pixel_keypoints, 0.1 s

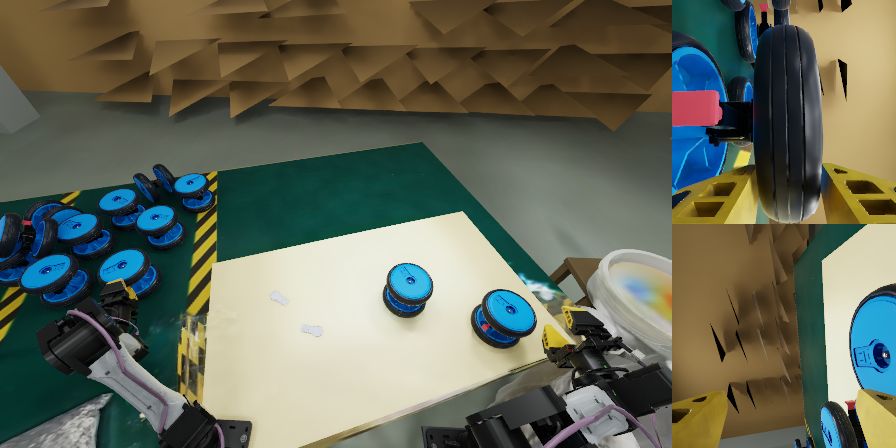R 523 226 649, 0 -62 79, -5 79 62, 72. L -640 184 830, -35 -71 62, 2 -66 -75, 33. Camera 842, 2 -68 -73

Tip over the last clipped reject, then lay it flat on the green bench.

R759723500731627504712658497 L283647502286590519290595489
